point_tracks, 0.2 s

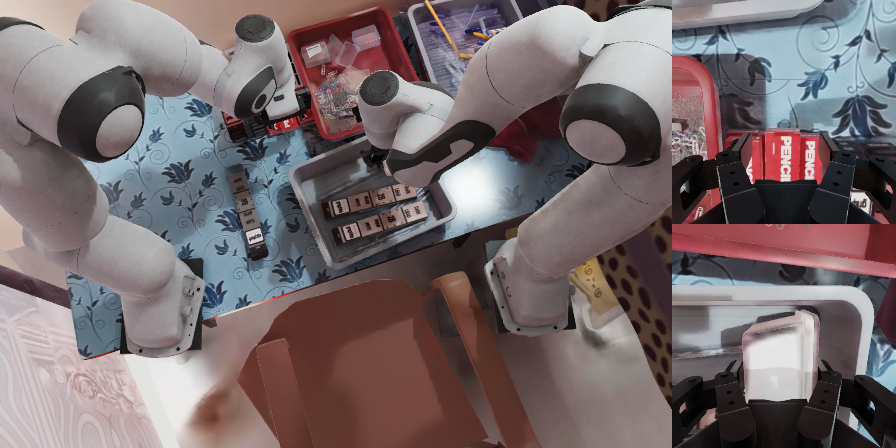R 130 -153 1238, 17 24 95, 90 -44 -5, 53. L -116 -242 1248, 7 30 95, -95 32 -3, 58. Camera 1201, -1 -31 -95
0: (388.7, 136.3, 1.123)
1: (378.3, 164.2, 1.239)
2: (407.1, 150.0, 1.236)
10: (276.6, 91.7, 1.134)
11: (269.8, 124.9, 1.247)
12: (301.9, 114.2, 1.249)

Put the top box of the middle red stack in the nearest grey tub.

0: (388.6, 136.3, 1.123)
1: (385.1, 160.9, 1.239)
2: (400.2, 153.4, 1.237)
10: (276.7, 91.8, 1.137)
11: (270.0, 125.0, 1.250)
12: (302.1, 114.2, 1.252)
